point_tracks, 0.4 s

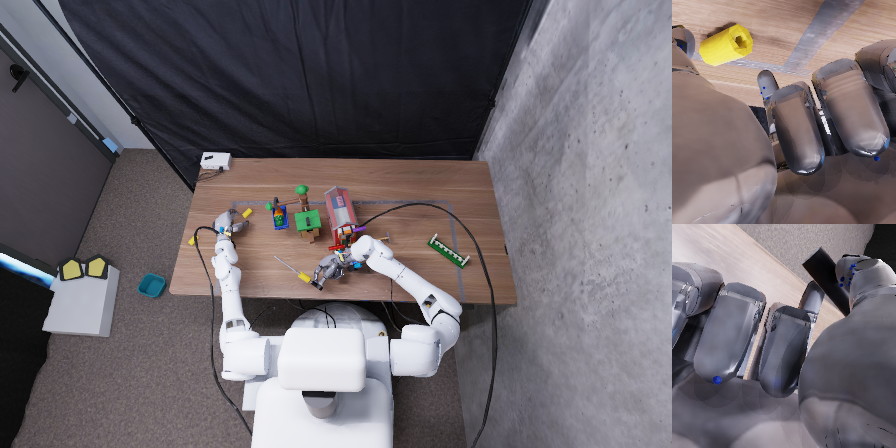R -73 247 1404, -38 92 -1, 25 9 -96, 14, tips -53 -151 231, -51 -173 231, -28 -145 135, -6 -146 132, 13 -153 122. L -432 -22 1611, 31 4 95, -78 -56 28, 53, tips -76 136 219, -76 200 220, -37 152 123, -16 154 122, 3 162 113. Camera 1455, -2 -46 -89
0: (329.2, 258.1, 1.406)
1: (316.8, 284.7, 1.421)
2: (318.5, 287.0, 1.388)
3: (-0.053, -0.151, 0.231)
4: (-0.051, -0.173, 0.231)
5: (-0.028, -0.145, 0.135)
6: (-0.006, -0.146, 0.132)
7: (0.013, -0.153, 0.122)
10: (225.5, 217.8, 1.497)
11: (236.0, 214.9, 1.621)
12: (247.3, 223.8, 1.600)
13: (-0.076, 0.136, 0.219)
14: (-0.076, 0.200, 0.220)
15: (-0.037, 0.152, 0.123)
16: (-0.016, 0.154, 0.122)
17: (0.003, 0.162, 0.113)

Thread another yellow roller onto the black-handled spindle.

0: (329.3, 258.0, 1.406)
1: (317.2, 285.2, 1.414)
2: (318.2, 286.5, 1.395)
10: (225.5, 217.1, 1.503)
11: (235.9, 214.3, 1.628)
12: (247.6, 223.1, 1.606)
16: (-0.016, 0.154, 0.121)
